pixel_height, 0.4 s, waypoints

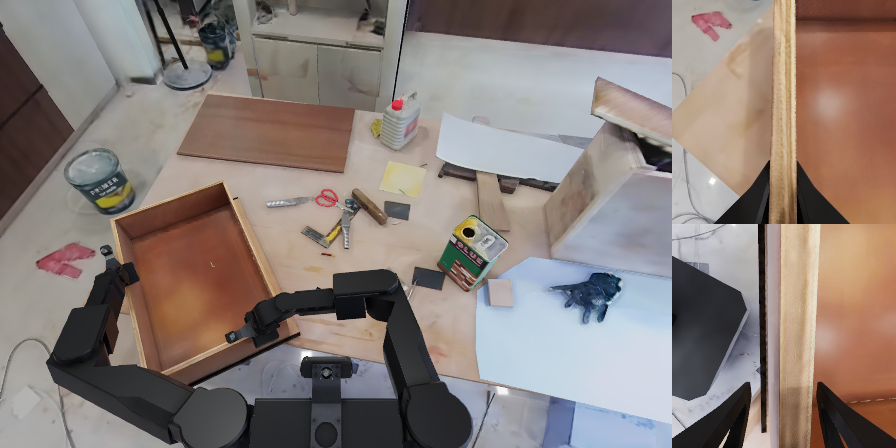R -229 1155 388, -31 95 0, -45 -15 88, 49. L -680 1148 584, -26 81 52, 89 -1 45, 14. Camera 1278, 0 82 57, 100 -1 0

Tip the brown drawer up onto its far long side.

R258334124501500500451 L126275130500500500492
